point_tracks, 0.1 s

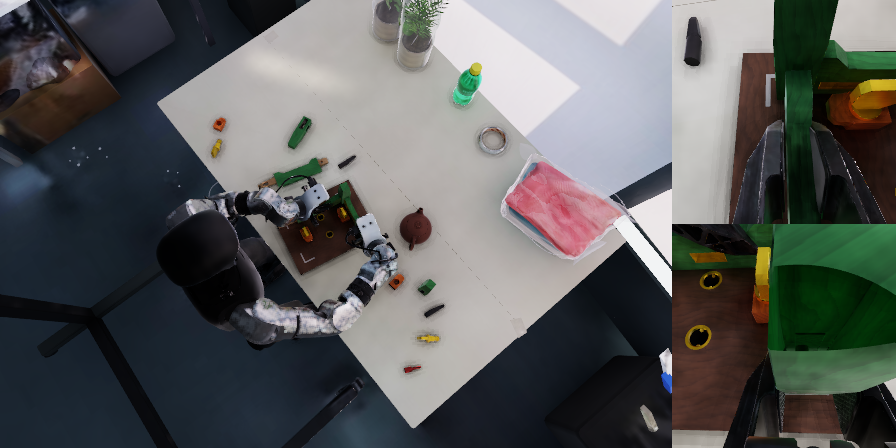R 66 6 1268, -34 -53 78, 90 -42 11, 26. L -18 -60 1276, 71 -20 68, 46 86 -23, 14. Camera 1257, -1 -26 -97
0: (377.6, 251.1, 1.175)
1: (352.2, 229.8, 1.266)
2: (367.1, 222.8, 1.271)
10: (296.6, 210.0, 1.195)
11: (332.4, 207.7, 1.272)
12: (326.9, 197.3, 1.280)

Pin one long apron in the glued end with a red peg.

0: (374.8, 250.9, 1.176)
1: (353.5, 227.8, 1.267)
2: (359.9, 224.7, 1.270)
10: (297.6, 209.4, 1.197)
11: (332.5, 205.1, 1.274)
12: (329.3, 199.0, 1.279)
